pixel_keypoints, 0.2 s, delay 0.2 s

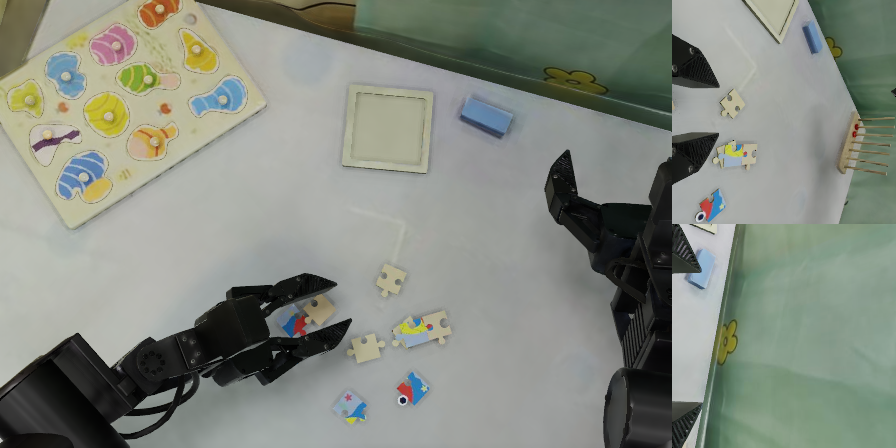R 300 -76 906, 7 -68 73, 100 8 -2, 103. L -5 96 961, 76 -20 62, 38 91 -18, 40. Camera 1033, 0 -19 -98

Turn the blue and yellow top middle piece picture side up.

L427697515519694513505627512
